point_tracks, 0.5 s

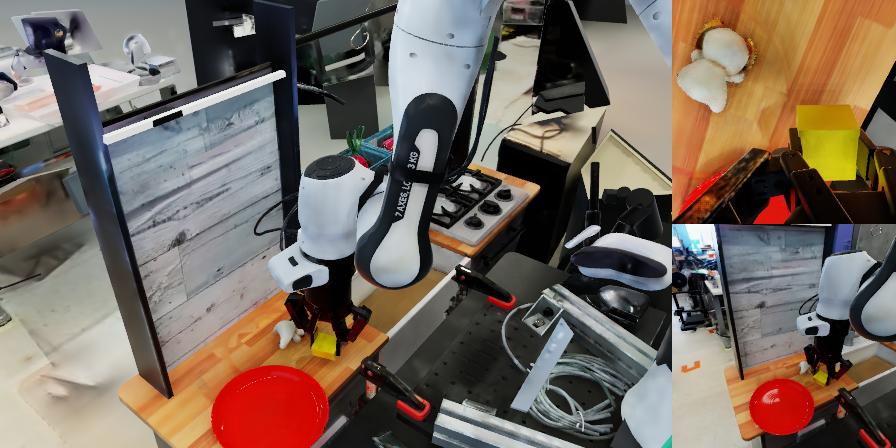R -15 204 949, -2 82 57, 96 18 -23, 41. Camera 752, 0 -83 -56
0: (327.9, 291.2, 0.881)
1: (309.9, 340.7, 0.956)
2: (344.0, 349.0, 0.942)

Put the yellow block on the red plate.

0: (332.1, 285.5, 0.871)
1: (326.6, 339.4, 0.941)
2: (338.3, 341.8, 0.936)
